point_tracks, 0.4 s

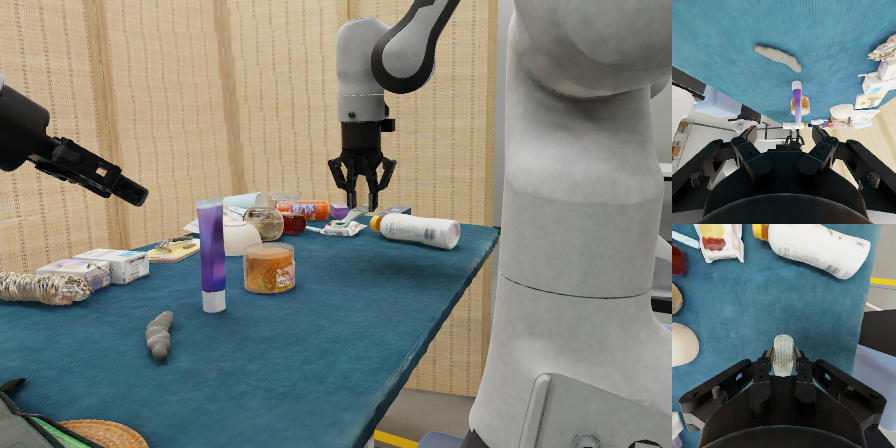R 52 -44 977, 3 97 25, 92 7 -38, 31. L -249 -36 580, 59 44 68, -71 -14 69, 85. Camera 270, 0 -98 -20
0: (361.2, 139.8, 0.947)
1: (350.4, 201.0, 0.986)
2: (374.8, 202.3, 0.967)
10: (16.8, 135.0, 0.498)
11: (104.9, 188.7, 0.617)
12: (141.9, 197.2, 0.544)

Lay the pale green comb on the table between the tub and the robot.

0: (365.3, 164.3, 0.833)
1: (354.4, 233.5, 0.864)
2: (374.8, 235.5, 0.848)
10: (16.7, 135.0, 0.498)
11: (104.8, 188.7, 0.617)
12: (141.8, 197.2, 0.544)
